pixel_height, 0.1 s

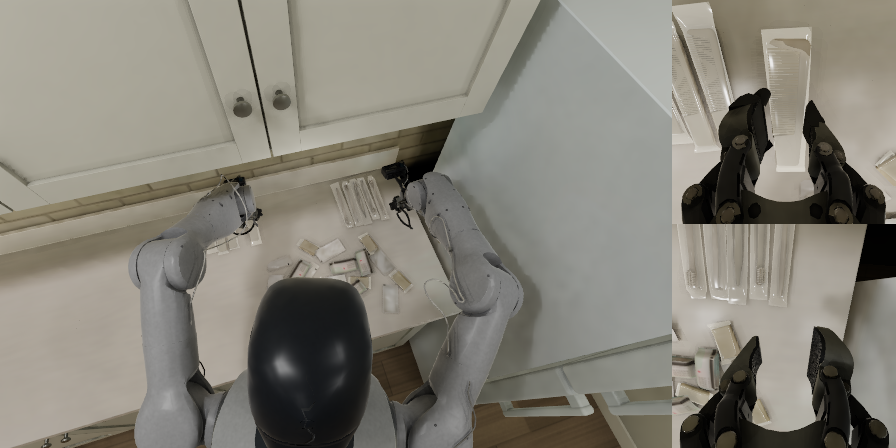R 227 989 598, -15 91 39, 93 0 37, 44. L -265 1065 581, -5 95 31, 97 -3 25, 28. Camera 1120, 2 88 47, 100 -2 0

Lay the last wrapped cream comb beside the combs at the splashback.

R398205132500500500501 L237222041497499503472
